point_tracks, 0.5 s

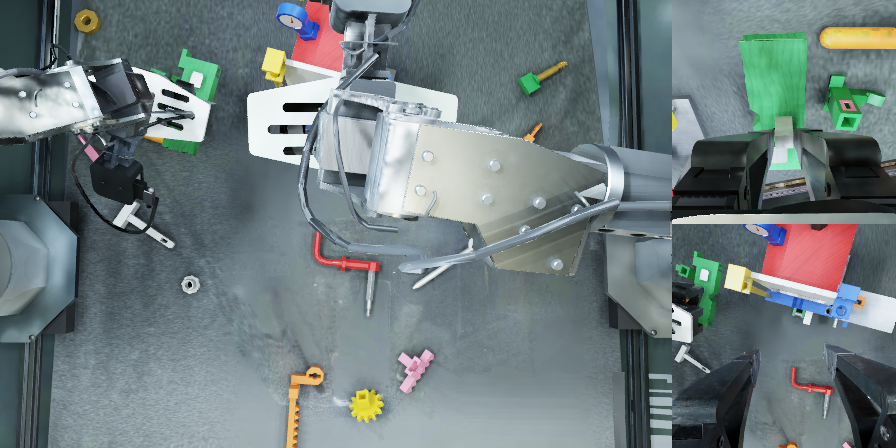R -2 -101 446, -16 -33 93, 99 -2 16, 49. L -196 -161 627, 9 -22 97, -95 -30 2, 13. Camera 719, -1 -8 -100
0: (360.8, 134.3, 0.334)
1: (296.1, 112.3, 0.440)
2: (370.8, 113.4, 0.451)
10: (137.1, 94.8, 0.511)
11: (170.2, 94.2, 0.628)
12: (194.6, 101.8, 0.627)

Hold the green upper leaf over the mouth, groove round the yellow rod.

0: (360.6, 134.2, 0.334)
1: (295.5, 112.3, 0.440)
2: (371.3, 113.3, 0.451)
10: (138.7, 253.2, 0.515)
11: (176.8, 176.9, 0.596)
12: (189.6, 187.6, 0.605)
